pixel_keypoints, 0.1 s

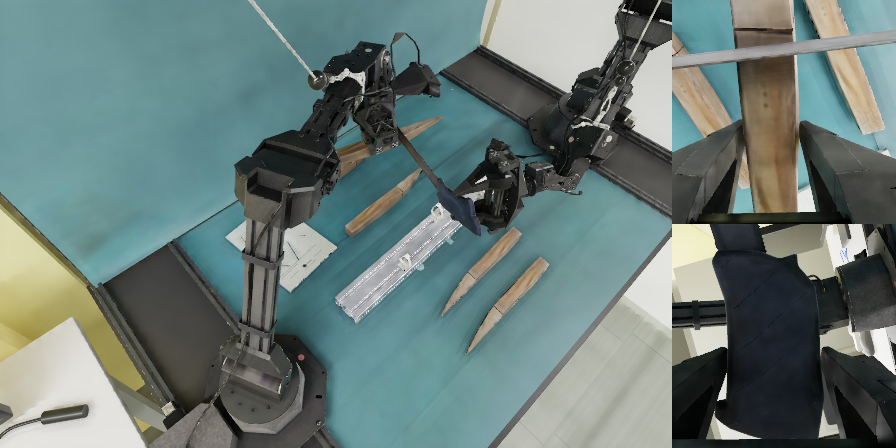R 213 -34 759, -96 24 -15, 9 75 65, 47. L 72 -160 876, 9 54 83, 31 78 -54, 27. Camera 792, 0 -56 -83

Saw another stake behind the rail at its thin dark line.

R668436526606448556605463517 L532311500536386508532376492
